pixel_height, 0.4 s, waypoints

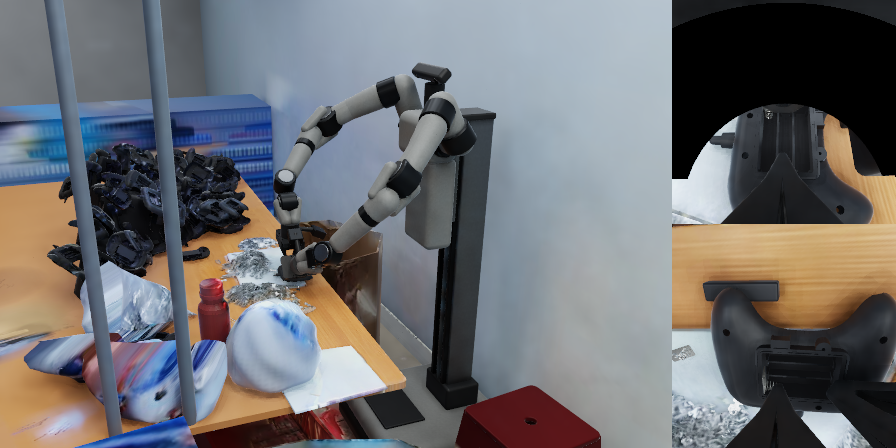R -141 783 1806, -3 100 9, 31 10 -95, 0. L -130 795 1766, -26 54 80, 95 1 30, 0. Camera 832, 0 34 94, 100 0 0

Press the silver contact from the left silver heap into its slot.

R289262044500501501500 L293270037
